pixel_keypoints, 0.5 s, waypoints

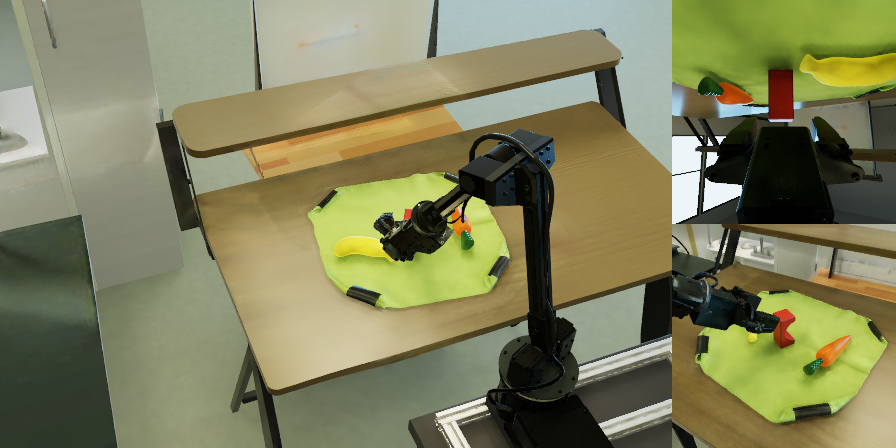R 112 0 1362, 12 -13 98, -99 -12 11, 56. Camera 1002, 0 -73 -68

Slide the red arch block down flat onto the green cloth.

R572519532600507529550497529
